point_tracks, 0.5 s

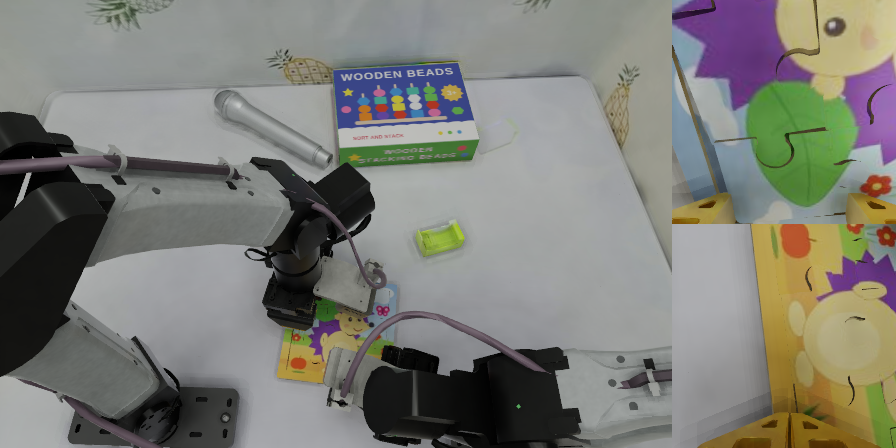R 39 204 594, -50 14 85, 25 -92 30, 0. L -45 103 656, 2 51 86, -22 84 -49, 46. Camera 635, -2 -50 -87
0: (430.6, 402.1, 0.492)
1: (364.9, 392.9, 0.591)
2: (368.5, 376.7, 0.597)
10: (296.2, 259.4, 0.553)
11: (297.7, 319.8, 0.640)
12: (309.7, 276.3, 0.673)

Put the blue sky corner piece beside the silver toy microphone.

0: (438.4, 405.8, 0.501)
1: (378.3, 402.1, 0.602)
2: (381.2, 386.1, 0.609)
10: (288.2, 282.1, 0.543)
11: (293.8, 328.3, 0.642)
12: (305.0, 283.0, 0.666)
